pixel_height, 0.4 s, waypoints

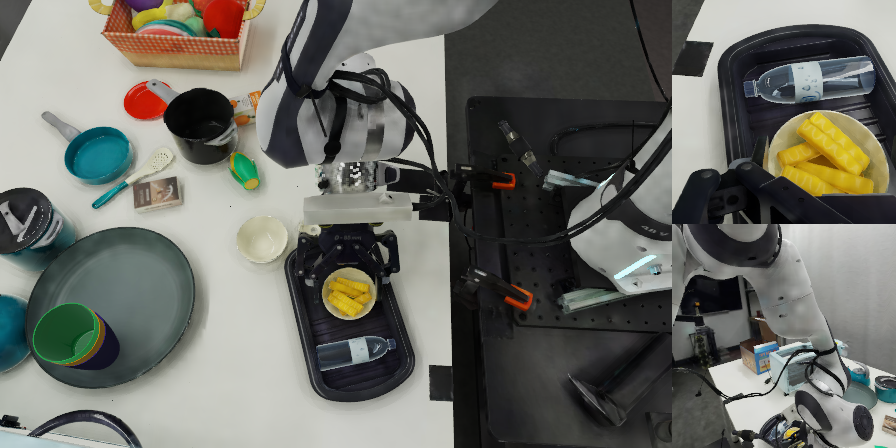R 14 701 221, 1 67 -74, -100 -3 -4, 88. Camera 741, 0 90 45, 100 0 0

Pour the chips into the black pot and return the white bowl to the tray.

R347299035504503496500
